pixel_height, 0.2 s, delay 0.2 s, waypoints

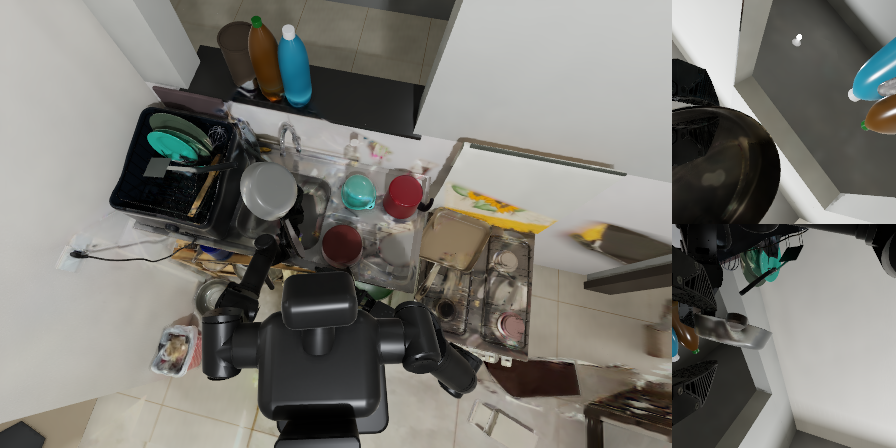R -59 1072 206, -66 -52 54, 50 -84 -20, 50. L -149 986 467, 15 -86 48, -89 -33 -32, 10. Camera 1450, -1 95 32, 100 1 0

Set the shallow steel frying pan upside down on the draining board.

R316262396501500501501 L294180500508501482490
